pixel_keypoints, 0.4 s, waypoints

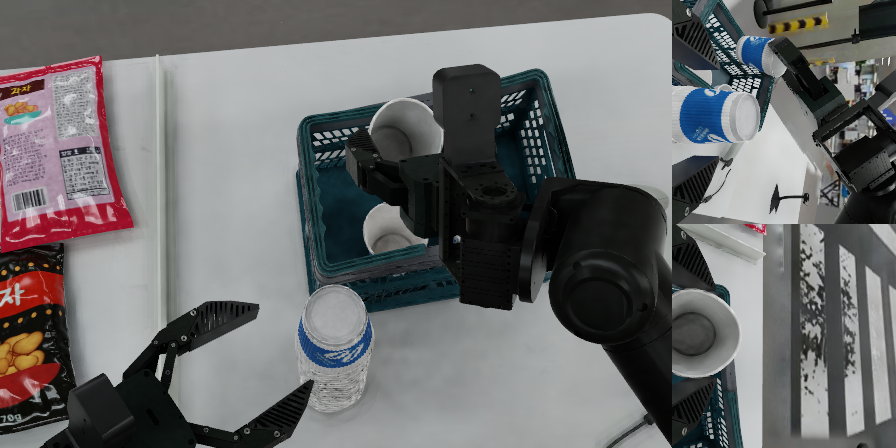R 67 -94 991, -22 -45 86, 97 -14 17, 79. L -44 110 890, 78 -44 44, 59 76 -29, 80. Camera 1170, 0 -35 -94

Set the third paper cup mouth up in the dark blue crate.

R583378515517348528606327517 L345788500489754500424618500
